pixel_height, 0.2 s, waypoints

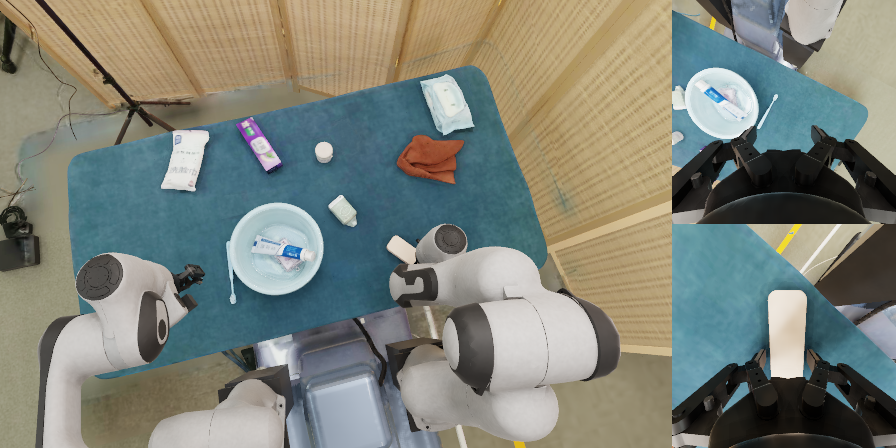R 248 1204 181, 0 100 0, -60 0 -80, 64. L -348 934 71, 0 100 1, -78 0 -63, 85. Camera 1227, 0 97 24, 100 0 0

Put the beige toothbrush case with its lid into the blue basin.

R421261023500500500459 L181293294499500500500
